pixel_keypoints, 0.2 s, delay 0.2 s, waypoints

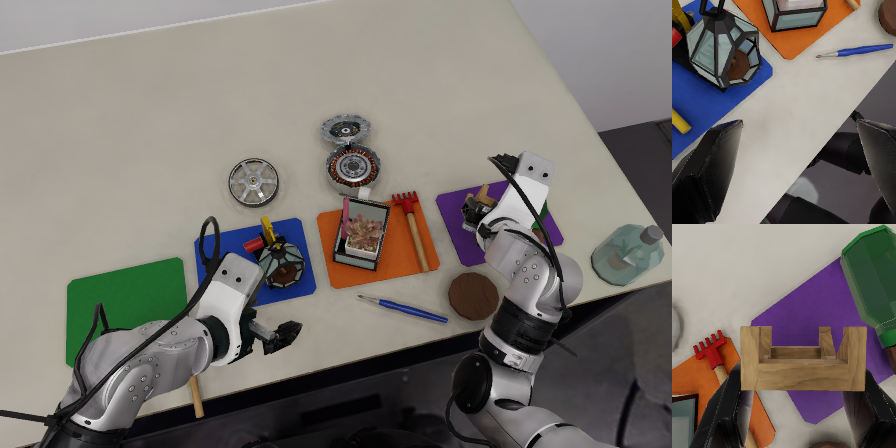R 226 -19 725, 9 -31 95, 92 40 4, 54. L -81 117 616, 50 -6 87, 83 34 -45, 72. Camera 712, 0 -48 -88

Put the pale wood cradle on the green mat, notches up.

R677546490632485482652492487 L385625455493650423442593459
